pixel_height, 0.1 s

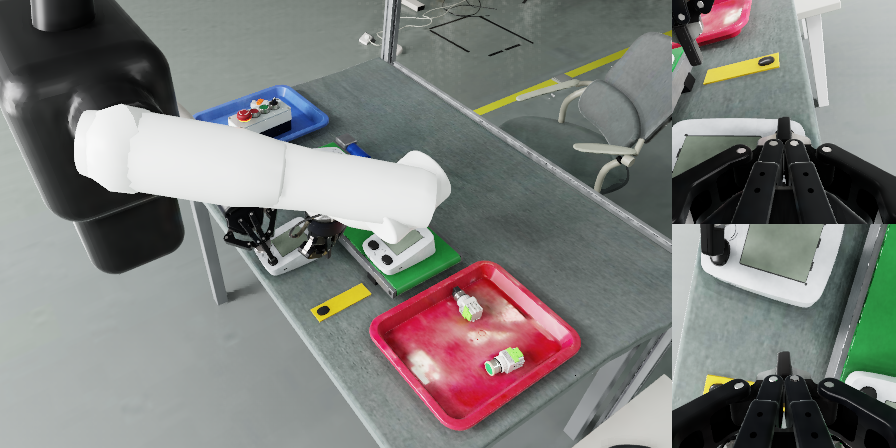R -23 789 749, -2 97 25, 66 -17 73, 0. L -139 828 779, 55 45 -71, -83 24 -50, 0. Camera 870, 0 69 72, 100 0 0

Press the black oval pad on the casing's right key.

R326252081 L269255037500500500500
